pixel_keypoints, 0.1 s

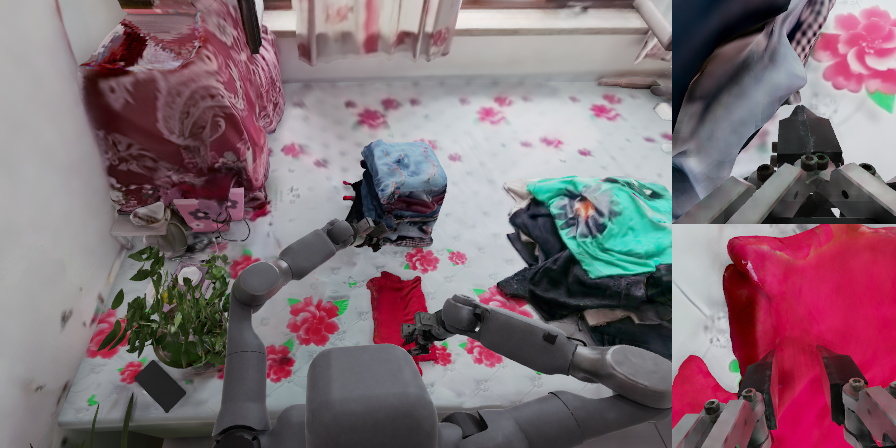R 226 409 1096, -34 59 73, -1 -78 62, 29. L 204 69 1301, 67 11 73, 35 82 -45, 0. Camera 1141, 1 -63 -78

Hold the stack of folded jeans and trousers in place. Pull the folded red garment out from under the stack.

R588668500570700497568673503 L534523500553530500551523500
